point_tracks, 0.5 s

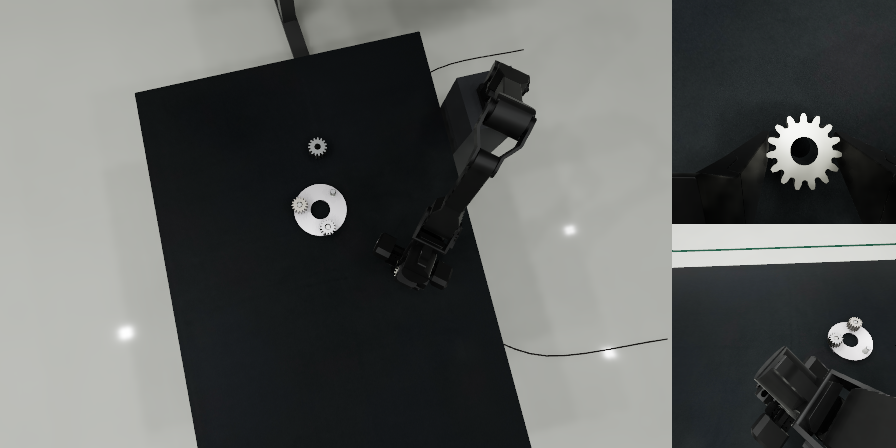R 165 123 1142, -21 54 82, -89 -45 7, 37. Camera 1185, 0 -16 -99
0: (420.3, 250.1, 1.044)
1: (413.1, 279.3, 1.140)
2: (392.3, 268.6, 1.144)

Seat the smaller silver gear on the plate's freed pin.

0: (422.8, 248.4, 1.015)
1: (408.2, 275.1, 1.112)
2: (400.7, 271.3, 1.113)
